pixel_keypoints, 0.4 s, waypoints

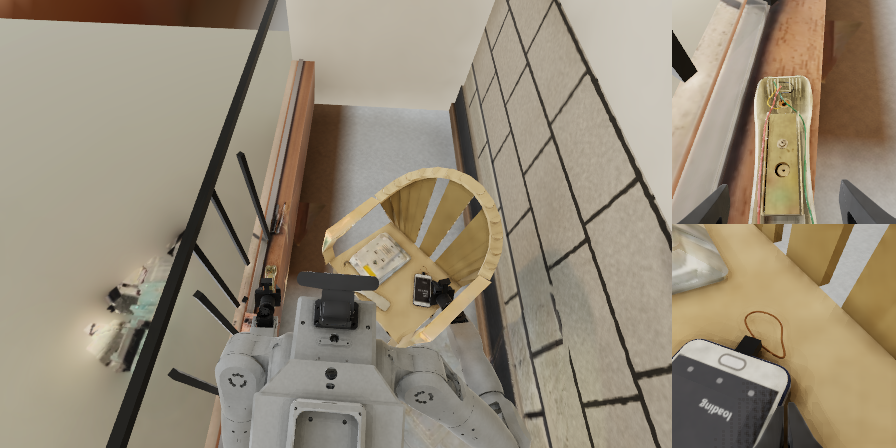R 430 261 1550, -20 -55 81, 98 -18 12, 2. L -289 275 1522, -10 -43 90, 99 -1 10, 57. Camera 1523, 0 -52 -86

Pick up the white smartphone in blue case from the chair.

R606610508585587503592582507 L432621500445594501424595499
